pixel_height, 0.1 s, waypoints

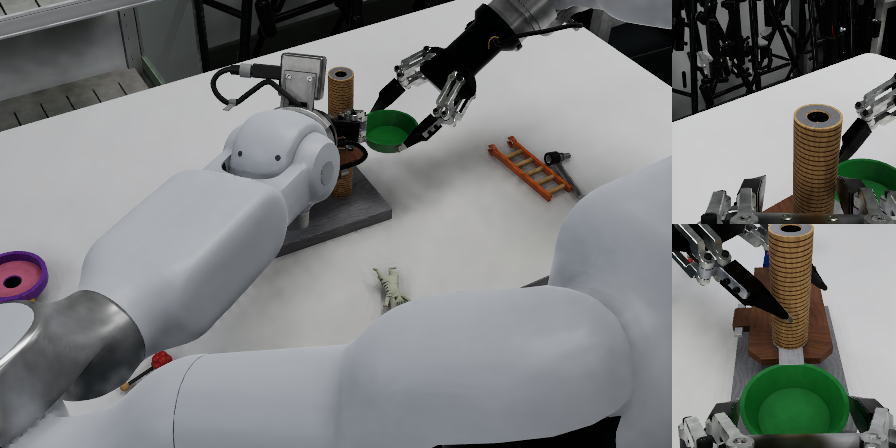R 64 715 987, -73 57 -37, -45 1 89, 75. L -3 671 960, 16 43 89, 98 0 -18, 49. Camera 807, 0 66 75, 100 0 0

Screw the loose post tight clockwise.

R388129092501499500459 L340112139500476498500
